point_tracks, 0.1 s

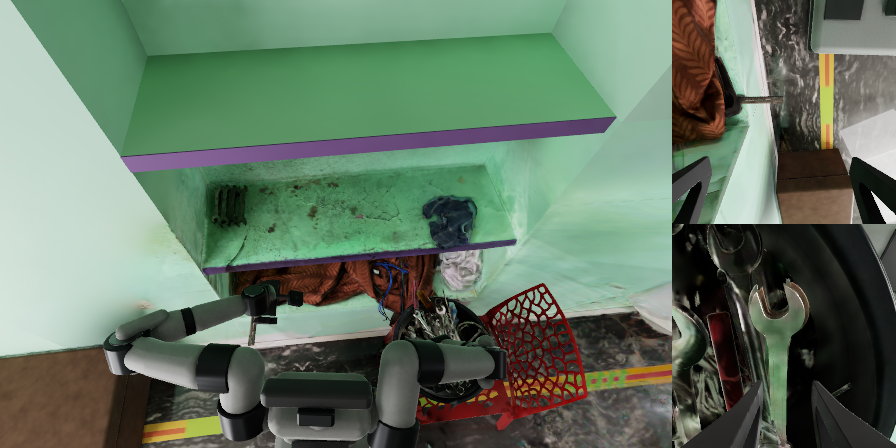R 314 514 1341, -1 54 84, -95 25 -17, 30. L -208 267 1162, -1 53 85, -1 85 -53, 89. Camera 1121, 0 -54 -84
0: (429.2, 356.7, 1.240)
1: (428.1, 362.2, 1.345)
2: (415.5, 366.5, 1.337)
10: (264.7, 294.5, 1.060)
11: (268.7, 325.4, 1.133)
12: (272.2, 292.0, 1.191)

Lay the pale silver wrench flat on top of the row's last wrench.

0: (429.8, 357.5, 1.239)
1: (428.8, 362.9, 1.345)
2: (416.2, 367.2, 1.336)
